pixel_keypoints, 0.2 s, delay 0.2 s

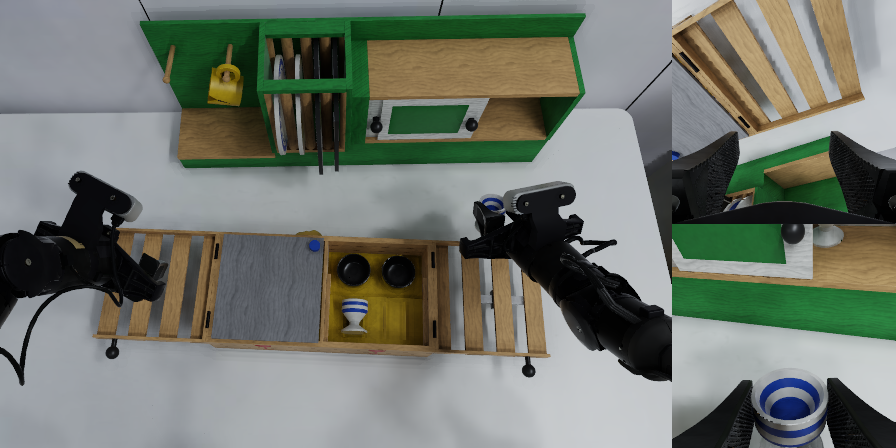R 219 -23 723, -26 -53 81, 96 -19 18, 38. L -257 41 665, 18 1 98, -88 -44 16, 70. Camera 799, 0 -35 -94

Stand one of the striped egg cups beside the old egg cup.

R731497586673401527702386519 L237556500274525500328570501
